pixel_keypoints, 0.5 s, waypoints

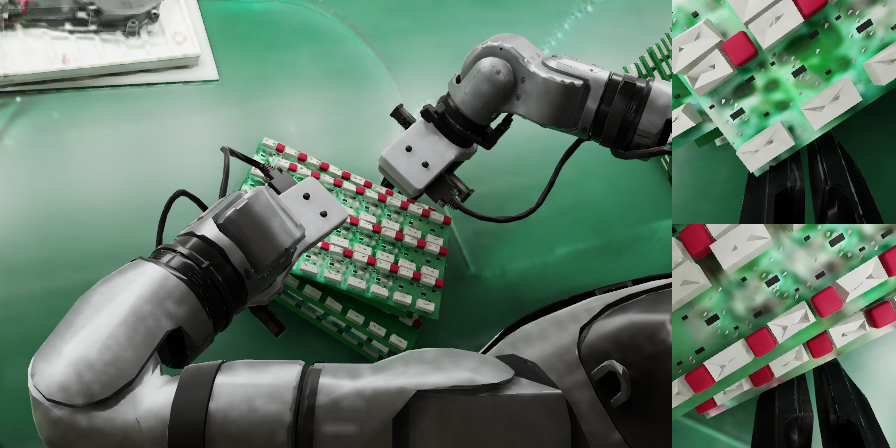R 51 -22 881, -53 63 57, -72 -69 10, 7. L -74 56 790, -5 24 97, 68 71 -14, 6. Camera 724, 33 -44 -84

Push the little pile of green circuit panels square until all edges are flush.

R626336498559475498543452497 L409546499428603500405565500
